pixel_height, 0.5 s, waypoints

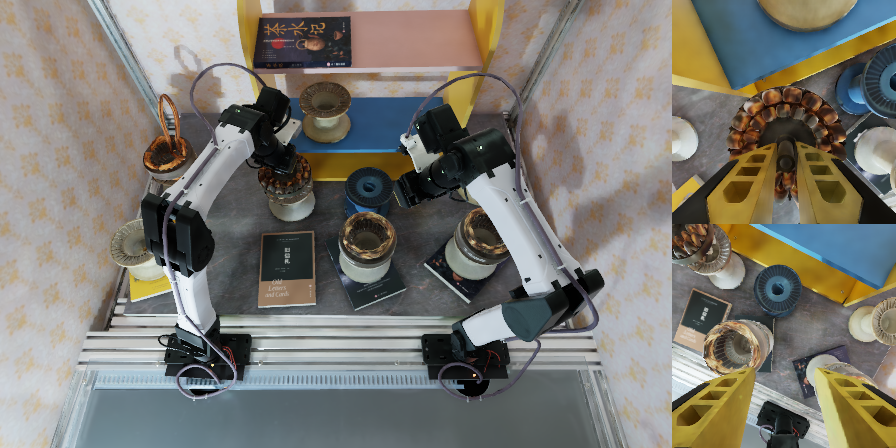R 163 667 448, -16 92 35, 90 0 43, 56. L -142 754 589, 14 93 33, 92 0 -38, 15. Camera 949, -1 87 48, 100 1 0

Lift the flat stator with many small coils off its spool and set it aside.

R418191282500500500501 L255181192501487500485
